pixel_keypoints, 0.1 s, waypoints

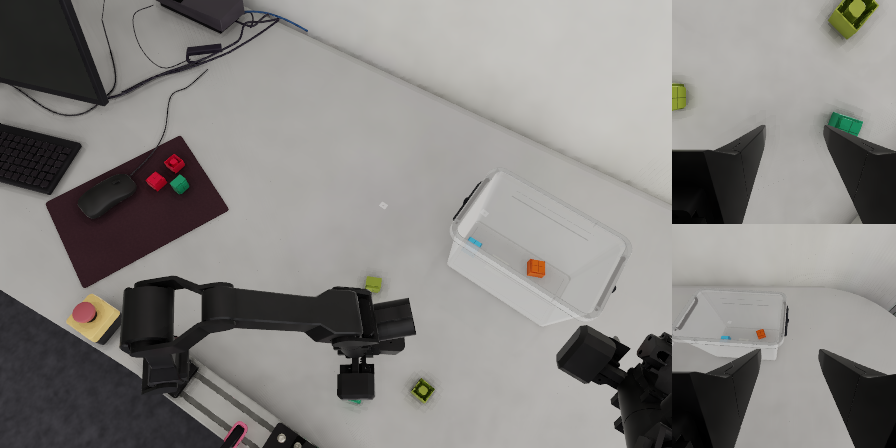R 389 172 591, 43 -30 85, 84 49 -24, 53. L 45 239 855, 17 46 87, -1 89 -46, 54. Camera 935, 0 -44 -90

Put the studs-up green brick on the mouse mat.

R813788501768673502828723500 L511707478517762478525696480
